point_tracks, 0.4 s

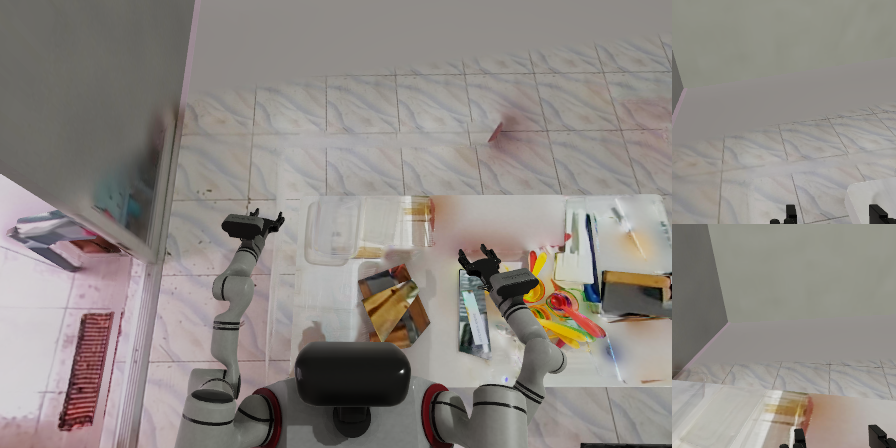R 366 76 1106, -22 -62 76, 97 -21 11, 56. L -199 -27 1220, 13 -54 83, 99 15 -5, 63. Camera 1254, -1 -36 -93
0: (496.5, 285.0, 1.015)
1: (459.9, 255.5, 1.101)
2: (486.6, 249.2, 1.110)
10: (256.8, 237.7, 1.120)
11: (282.2, 216.8, 1.218)
12: (254.7, 212.6, 1.222)

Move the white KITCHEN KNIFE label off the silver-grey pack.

0: (497.6, 310.6, 1.034)
1: (463.0, 291.0, 1.144)
2: (489.2, 285.8, 1.150)
